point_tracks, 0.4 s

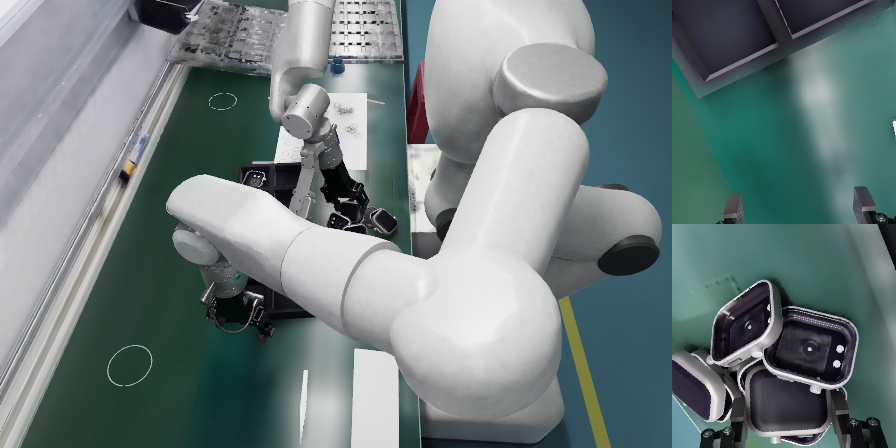R 28 -40 1036, 31 62 72, -87 -12 47, 52. L -150 164 781, 0 64 77, 95 25 -20, 71. Camera 818, 0 -64 -77
0: (331.4, 165.1, 0.950)
1: (364.5, 206.9, 1.019)
2: (334.2, 203.5, 1.053)
10: (229.7, 286.2, 0.689)
11: (268.3, 334.9, 0.772)
12: (216.6, 318.6, 0.790)

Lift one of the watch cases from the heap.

0: (327.1, 137.9, 0.955)
1: (358.5, 185.6, 1.013)
2: (335.1, 184.4, 1.045)
10: (229.8, 286.5, 0.688)
11: (268.4, 335.1, 0.772)
12: (216.7, 318.7, 0.790)
